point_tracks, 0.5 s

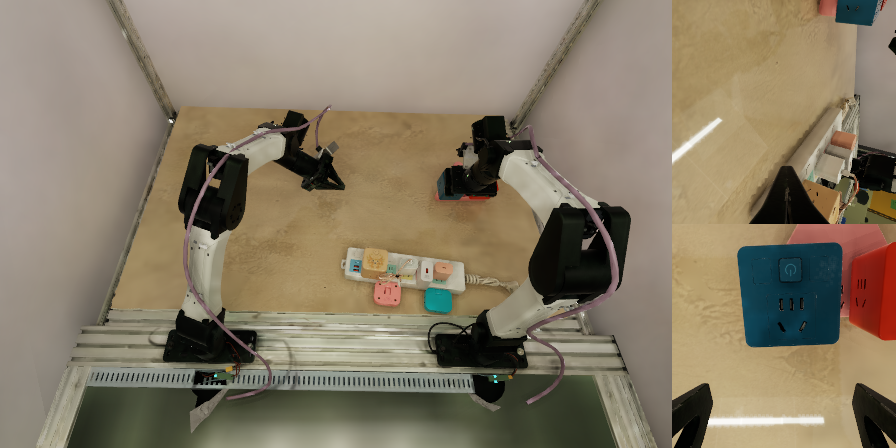R 319 -88 890, -1 16 99, 100 2 0, 73. L 13 -100 918, 82 41 40, 53 -27 -80, 0. Camera 838, 2 -51 -86
0: (480.3, 175.3, 0.772)
1: (442.6, 189.1, 0.890)
2: (478.9, 189.8, 0.890)
10: (301.8, 164.1, 0.870)
11: (342.9, 184.6, 0.910)
12: (338.8, 187.3, 0.926)

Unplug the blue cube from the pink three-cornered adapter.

0: (482.4, 169.5, 0.770)
1: (443.5, 181.8, 0.888)
2: (480.1, 182.3, 0.890)
10: (301.8, 164.1, 0.870)
11: (342.9, 184.7, 0.910)
12: (338.8, 187.4, 0.926)
